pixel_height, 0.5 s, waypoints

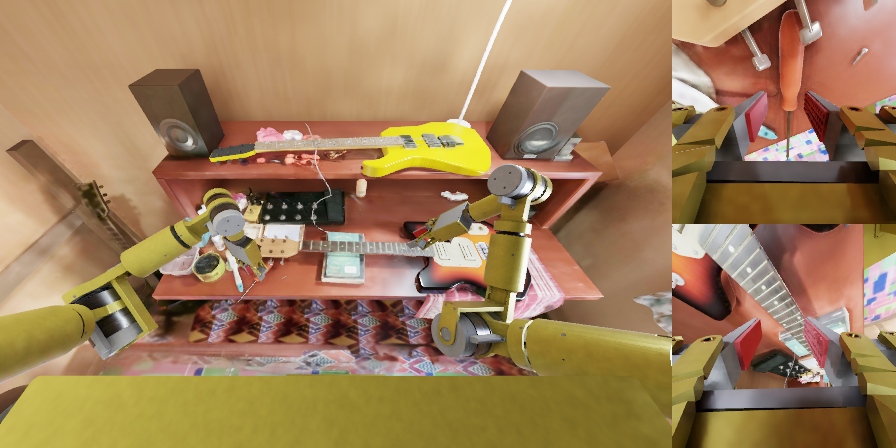R 262 607 466, -41 86 29, -57 0 -82, 48. L -282 720 399, -1 100 0, 89 1 -46, 42. Base. Head 0 49. Camera 754, 0 75 66, 100 0 0

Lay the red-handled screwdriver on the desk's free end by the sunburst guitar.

R414239147500500500501 L257276021500500500495 B500500500 E500500
